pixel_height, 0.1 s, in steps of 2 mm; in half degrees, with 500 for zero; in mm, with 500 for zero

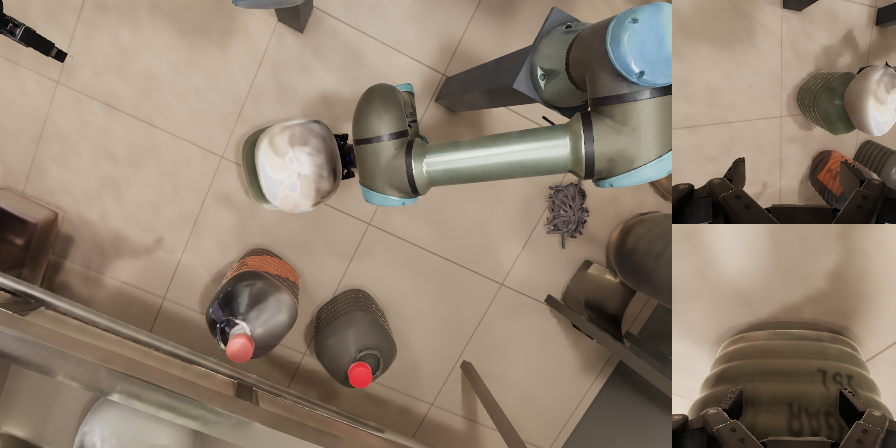R 41 1394 -92, -56 83 -7, 17 3 -98, 87. L -523 894 150, 29 89 -34, 83 -42 -38, 87. Camera 1531, 4 97 -22, 100 -5 0

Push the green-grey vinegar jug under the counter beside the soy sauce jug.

R328157070500500501501 L050051319500500500501
